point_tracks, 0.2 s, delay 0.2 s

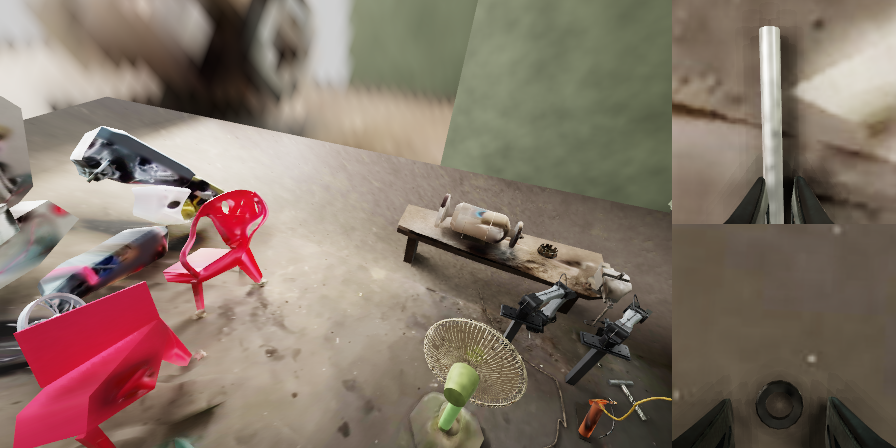R 1791 761 2107, 16 43 89, 93 24 -29, 47. L 1340 730 2153, 11 54 83, 94 22 -26, 14. Camera 1517, 0 -78 -62
0: (611.8, 334.5, 2.000)
1: (595.1, 334.9, 2.116)
2: (606.7, 338.3, 2.097)
10: (537.3, 324.8, 2.053)
11: (532.6, 330.3, 2.148)
12: (527.1, 328.8, 2.157)

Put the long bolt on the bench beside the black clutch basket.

0: (611.9, 334.5, 2.000)
1: (595.2, 334.9, 2.116)
2: (606.7, 338.3, 2.097)
10: (536.2, 324.5, 2.056)
11: (530.2, 329.8, 2.153)
12: (527.0, 328.9, 2.158)
